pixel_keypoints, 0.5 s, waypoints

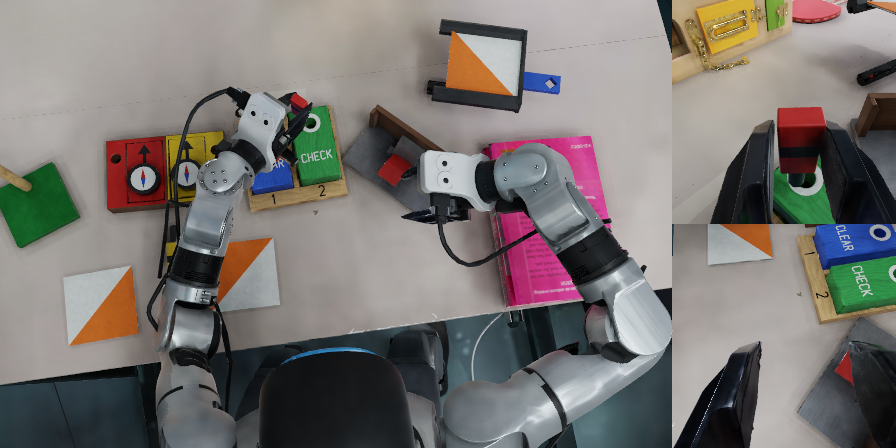R 93 -34 807, -76 11 64, 2 -98 20, 47. L -48 -167 872, 57 -70 43, 81 58 -12, 22. Camera 921, 0 -23 -97

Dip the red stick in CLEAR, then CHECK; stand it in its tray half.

R658438500573501499572420501 L297468482327356490307354485
